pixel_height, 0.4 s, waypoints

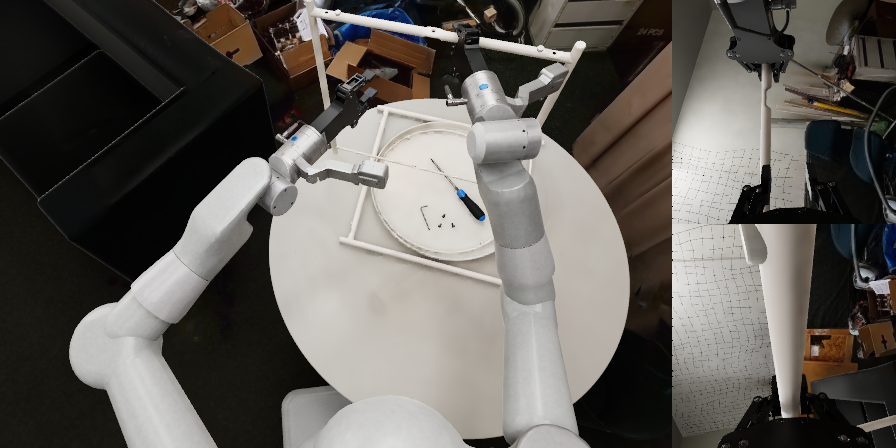R 213 557 596, -9 17 98, 2 98 -17, 16. L 55 599 516, 65 -5 75, 15 99 -6, 34. Camera 1113, 0 92 39, 100 0 0

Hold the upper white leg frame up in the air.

R451037556500497501484 L372075535509503508501
